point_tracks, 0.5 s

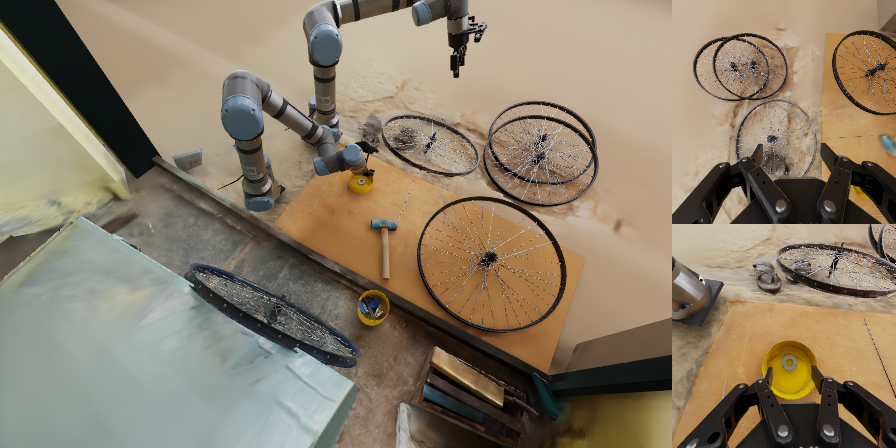R 117 -236 1480, 18 8 98, 92 35 -20, 64. L 511 -631 1316, 31 60 73, -44 77 -45, 87. Camera 1251, 0 -51 -86
0: (358.2, 166.7, 1.362)
1: (352.7, 170.5, 1.488)
2: (369.5, 176.2, 1.471)
10: (458.6, 42.0, 1.228)
11: (455.8, 79.0, 1.292)
12: (462.6, 64.6, 1.341)

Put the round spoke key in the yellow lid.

0: (357.0, 160.5, 1.304)
1: (349.3, 164.2, 1.432)
2: (371.7, 171.6, 1.410)
10: (458.6, 42.0, 1.229)
11: (455.8, 79.1, 1.292)
12: (462.7, 64.6, 1.341)
